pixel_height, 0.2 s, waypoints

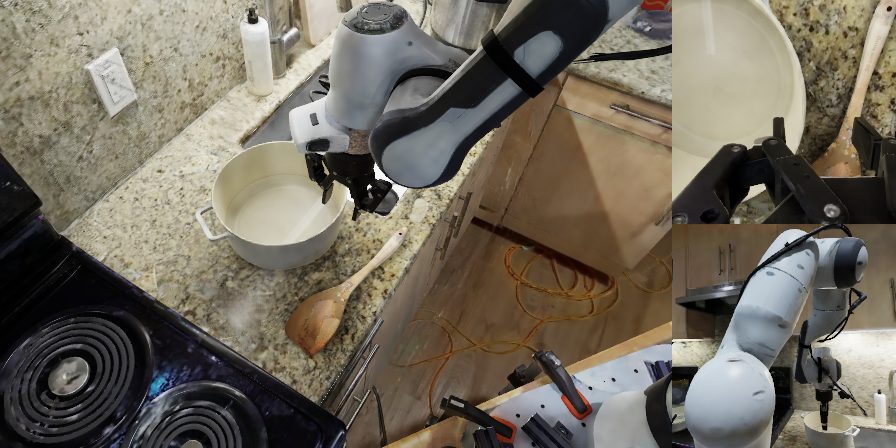R 10 632 509, -9 99 6, 85 11 -52, 50. Camera 939, 0 80 60, 100 0 0

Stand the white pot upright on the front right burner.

R342207288499502500490
